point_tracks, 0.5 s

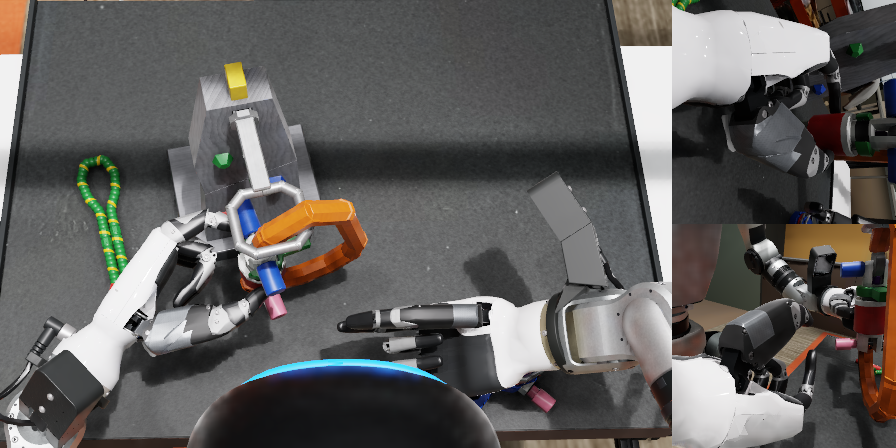R 12 81 770, -98 -11 -17, -19 22 96, 30, tips 5 78 183, -5 125 180, -14 82 116, -32 84 115, -51 89 116. L -64 34 769, 99 -17 -2, 16 95 -26, 36, tips -3 -72 184, -12 -126 180, -21 -81 116, -38 -83 114, -56 -87 113. Camera 861, 3 -42 -91
0: (490.9, 337.1, 0.791)
1: (356.7, 320.2, 0.747)
2: (344.2, 327.6, 0.794)
3: (0.005, 0.078, 0.183)
4: (-0.005, 0.125, 0.180)
5: (-0.014, 0.082, 0.116)
6: (-0.032, 0.084, 0.115)
7: (-0.051, 0.089, 0.116)
10: (111.6, 290.2, 0.771)
11: (261.6, 299.2, 0.761)
12: (252.1, 232.2, 0.776)
13: (-0.003, -0.072, 0.184)
14: (-0.012, -0.126, 0.180)
15: (-0.021, -0.081, 0.116)
16: (-0.038, -0.083, 0.114)
17: (-0.056, -0.087, 0.113)

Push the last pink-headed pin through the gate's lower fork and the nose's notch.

0: (525.7, 281.9, 0.754)
1: (386.0, 319.8, 0.712)
2: (374.2, 312.2, 0.771)
3: (0.005, 0.077, 0.183)
4: (-0.005, 0.127, 0.180)
10: (117.4, 284.3, 0.779)
11: (262.3, 279.0, 0.768)
12: (260.6, 255.5, 0.774)
